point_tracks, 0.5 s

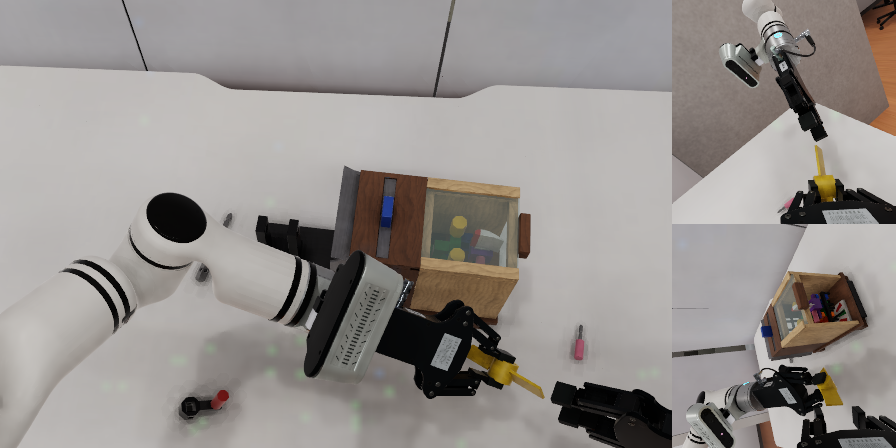R 204 158 615, -81 -15 57, 37 61 70, 35. L 148 133 663, 88 36 31, -40 91 8, 20. Camera 776, 0 -46 -89
0: (728.2, 452.8, 0.547)
1: (567.6, 392.4, 0.596)
2: (576.8, 420.0, 0.634)
10: (384.1, 326.6, 0.626)
11: (486.2, 386.0, 0.665)
12: (503.8, 347.8, 0.662)

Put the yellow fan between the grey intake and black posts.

0: (712.4, 449.6, 0.555)
1: (555.1, 389.9, 0.604)
2: (564.9, 417.8, 0.642)
10: (384.3, 326.6, 0.626)
11: (489.3, 379.3, 0.664)
12: (500.9, 354.2, 0.662)
